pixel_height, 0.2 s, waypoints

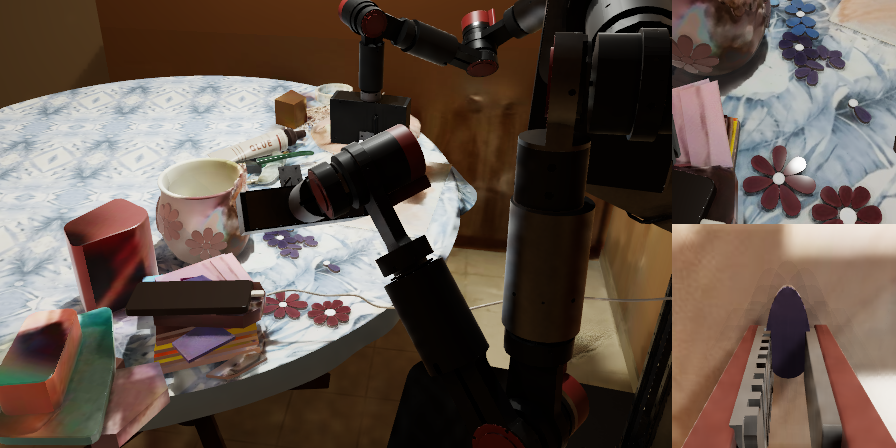R 59 635 1192, 0 100 0, -96 0 28, 10. L -66 480 794, -20 57 80, 97 0 24, 70. Camera 666, 0 53 85, 100 1 0

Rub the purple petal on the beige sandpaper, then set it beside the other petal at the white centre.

R367178031499504500490
